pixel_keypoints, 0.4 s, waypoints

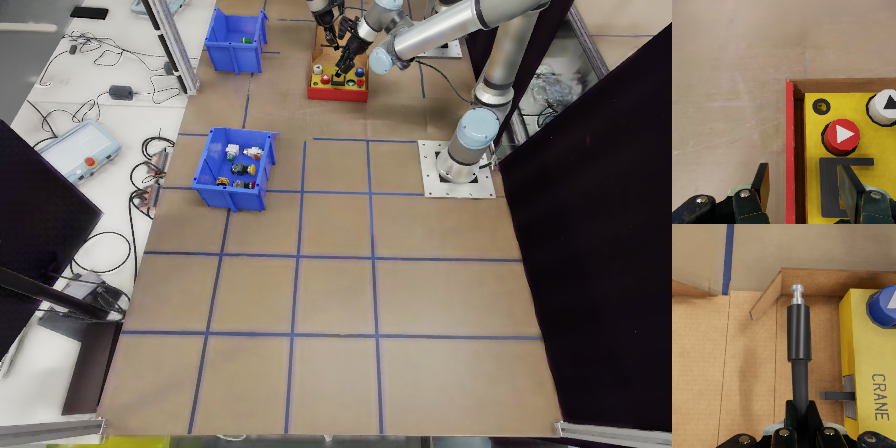R 1 -731 1420, 36 47 81, -1 87 -50, 10. L 8 -578 1296, -53 38 76, 5 -88 47, 51. Camera 1020, 3 -46 -89

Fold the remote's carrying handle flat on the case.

R489195502501234500501237505 L520234499503263497502279501
